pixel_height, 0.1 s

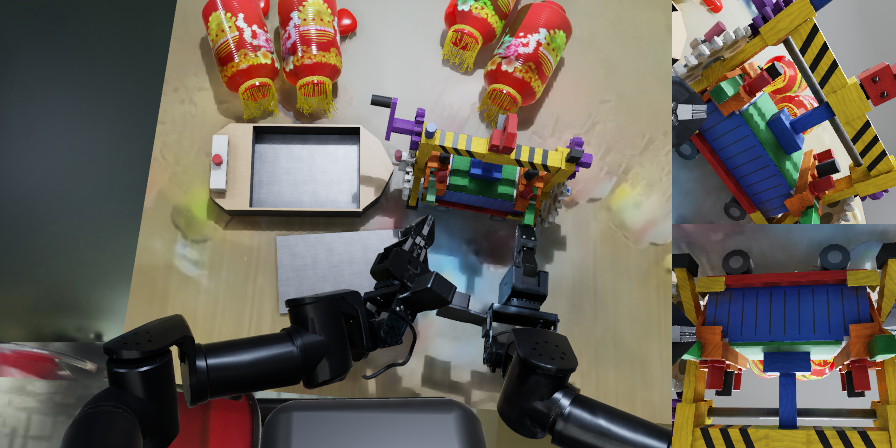R 305 1057 241, 18 26 95, 6 -96 25, 0. L 142 1065 260, 41 26 87, 75 45 -49, 0. Camera 1162, 0 97 24, 100 0 0

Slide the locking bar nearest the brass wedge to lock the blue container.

R526233106500500500500 L423225096
